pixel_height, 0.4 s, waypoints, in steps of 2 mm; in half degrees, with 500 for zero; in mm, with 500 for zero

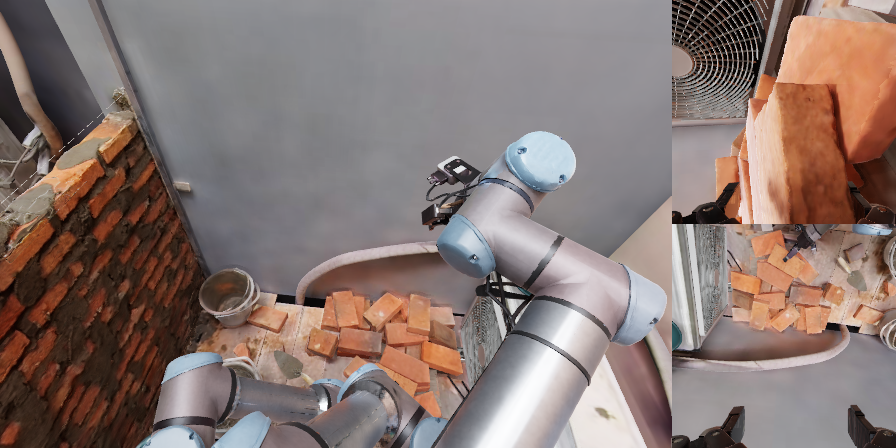R 258 502 483, 0 87 49, -100 1 -2, 88. L 273 1452 445, 67 37 65, -27 93 -25, 88. Camera 1534, 2 72 69, 100 -3 0

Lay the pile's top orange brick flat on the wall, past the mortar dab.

L392390047503500497441
